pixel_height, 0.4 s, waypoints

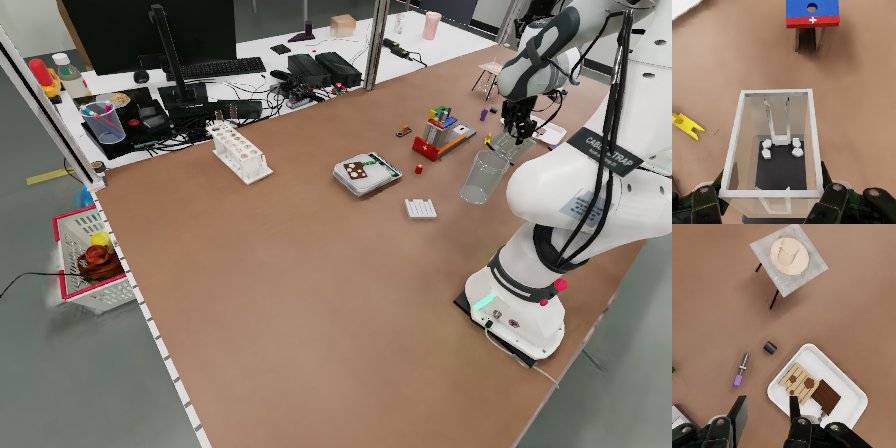R 719 362 1242, 22 93 28, 97 -23 -1, 39. L 637 543 914, 32 94 8, 22 1 -97, 67. Camera 672, 6 75 66, 100 -8 0

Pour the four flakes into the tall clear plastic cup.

R526043310500500500501 L520122194490497535460
